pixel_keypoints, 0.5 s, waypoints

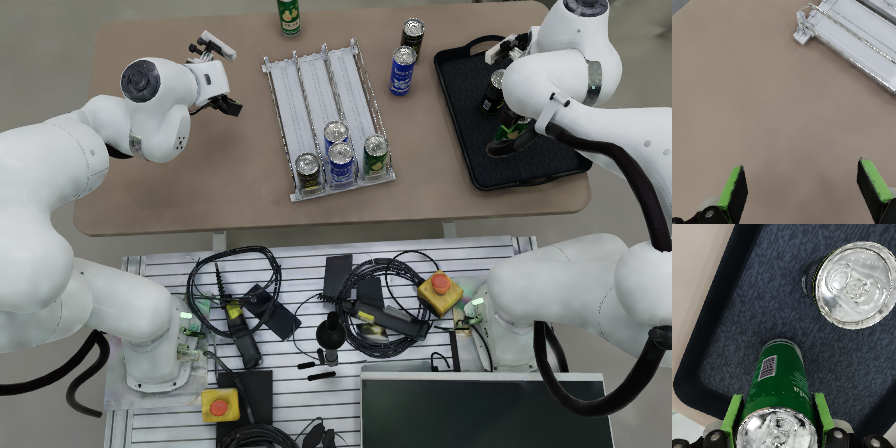R 396 -228 1135, 1 34 94, 76 -62 21, 53. L -266 -291 1186, 16 -16 97, 86 51 -6, 83. Camera 1120, -1 -33 -94

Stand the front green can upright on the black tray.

R697301512674355514683342507
